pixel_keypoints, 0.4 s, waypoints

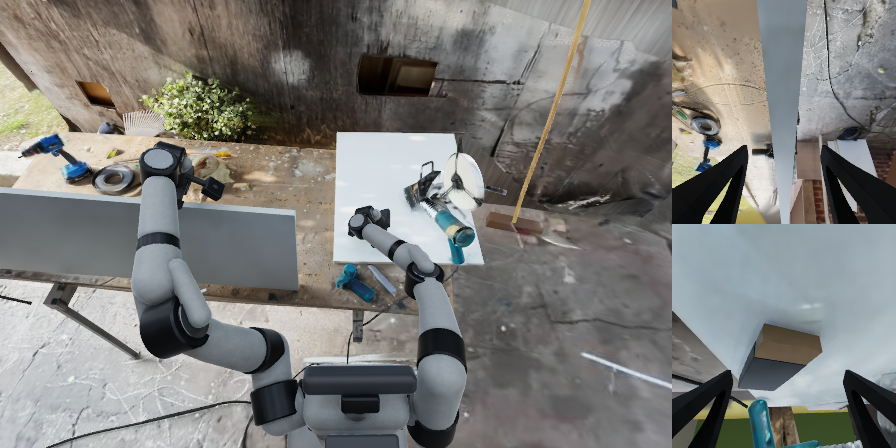R 181 45 1292, 47 50 73, 6 -84 54, 89. L -392 -55 883, -35 52 78, -6 82 -57, 58. Camera 1149, 0 -57 -82

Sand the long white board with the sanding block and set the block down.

R541500513554543514554507509 L340427515335489517343456511
